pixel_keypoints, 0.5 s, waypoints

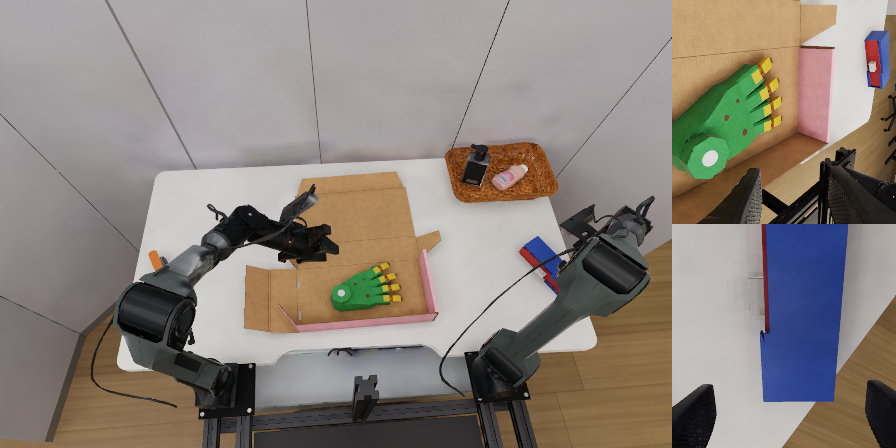R 584 111 1010, 1 49 87, 84 -48 26, 82. L -18 64 934, 75 29 60, 66 -42 -62, 36. Camera 1051, -2 -48 -88

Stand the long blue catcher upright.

R755551540715597537745563536 L449521500501534498483549502
